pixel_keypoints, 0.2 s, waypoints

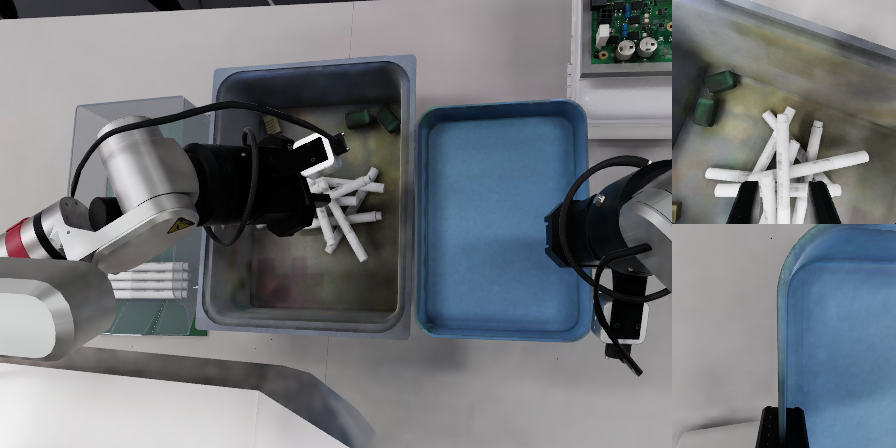R 269 17 658, 3 14 99, -100 -2 3, 2. L -29 -48 782, 65 -4 76, 32 92 -22, 30. Camera 856, -26 -14 -96

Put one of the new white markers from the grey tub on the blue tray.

R798501500756524500739524500 L426443527498467525488420523
